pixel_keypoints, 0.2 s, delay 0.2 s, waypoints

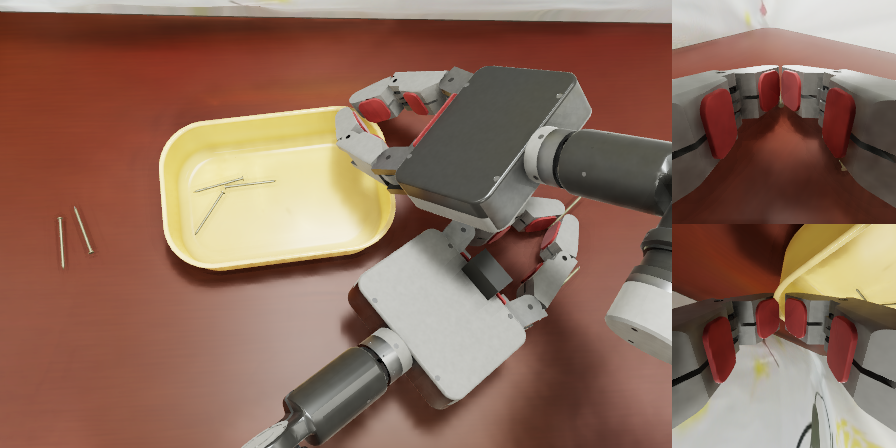R 19 -120 774, -57 -24 79, -63 74 -23, 9. L 250 -6 782, 74 -47 48, 61 77 -19, 11. Camera 769, 3 -27 -96

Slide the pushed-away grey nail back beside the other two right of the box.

R589360500524327499510350500 L654573502735513499711471501
